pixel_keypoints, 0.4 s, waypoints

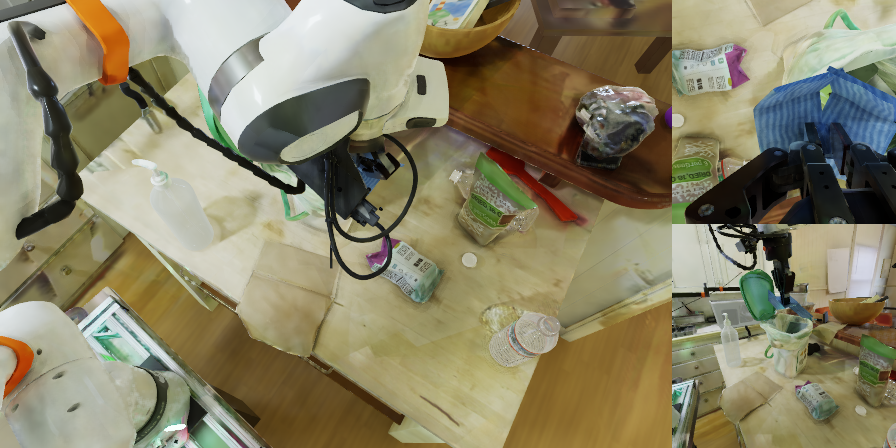R 24 -91 613, 0 22 98, -71 -68 15, 12. Camera 840, 1 -45 -89

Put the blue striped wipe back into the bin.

R509278545506341543493334534
